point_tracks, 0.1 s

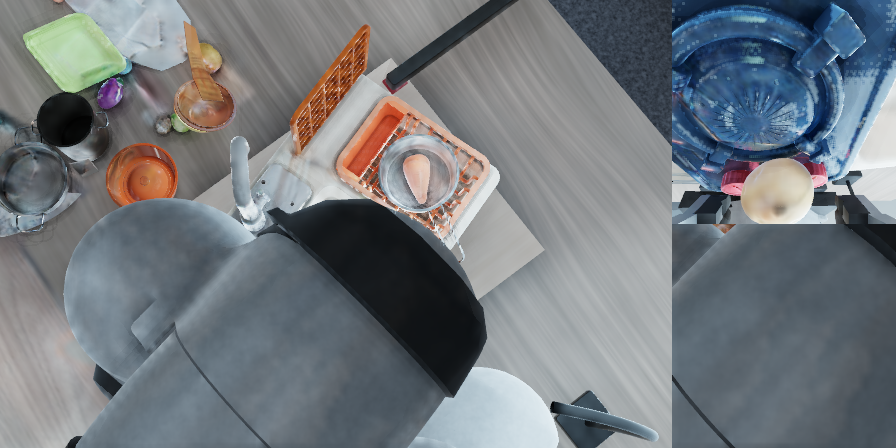R -25 160 967, 54 53 65, 66 -75 7, 58. Camera 1122, 0 -18 -98
0: (249.0, 315.6, 0.889)
1: (291.0, 391.1, 0.964)
2: (336.2, 338.9, 0.969)

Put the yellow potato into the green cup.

0: (251.4, 317.7, 0.897)
1: (291.0, 393.0, 0.972)
2: (336.4, 342.3, 0.978)
